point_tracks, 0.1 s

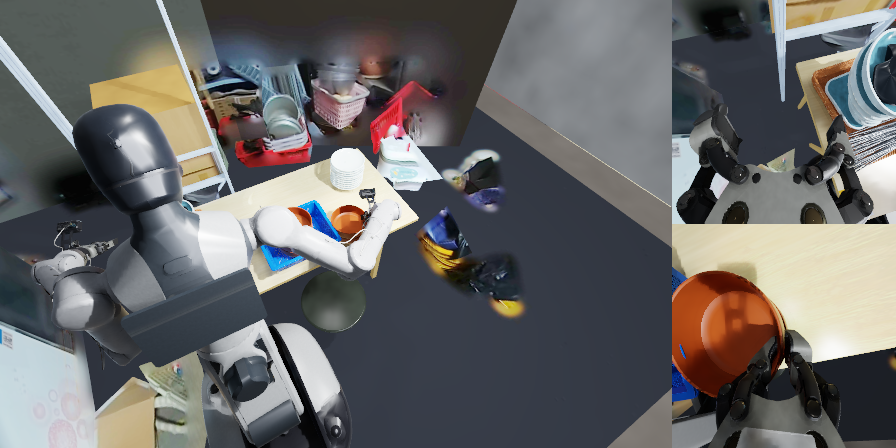R 141 -30 1479, -25 7 97, 96 -11 25, 9. L -910 74 1211, -18 -29 94, 97 -19 13, 121. Camera 1254, 0 -60 -80
0: (375.5, 215.3, 1.363)
1: (363.1, 218.0, 1.475)
2: (369.0, 217.3, 1.482)
10: (80.8, 255.3, 1.098)
11: (118.5, 239.7, 1.220)
12: (79.3, 246.8, 1.202)

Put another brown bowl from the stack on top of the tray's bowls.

0: (376.1, 211.5, 1.342)
1: (364.5, 214.3, 1.456)
2: (368.6, 213.8, 1.461)
